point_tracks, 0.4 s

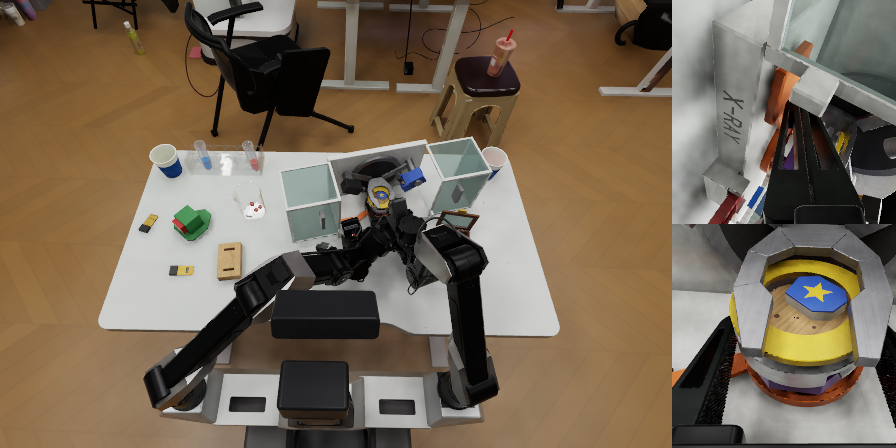R 126 -58 1003, -32 -73 60, 95 -28 17, 72. L 46 -4 991, -7 -55 83, -28 -79 -55, 0. Camera 896, 1 -51 -86
0: (399.1, 235.2, 0.931)
1: (365.6, 207.7, 0.995)
2: (395.7, 199.0, 1.011)
10: (357.6, 249.1, 0.892)
11: (351.5, 219.8, 0.986)
12: (353.4, 225.5, 0.997)

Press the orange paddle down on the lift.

0: (398.3, 232.4, 0.936)
1: (367.8, 204.5, 1.002)
2: (392.2, 197.4, 1.015)
10: (357.4, 249.5, 0.894)
11: (351.3, 220.5, 0.988)
12: (353.0, 226.2, 0.999)
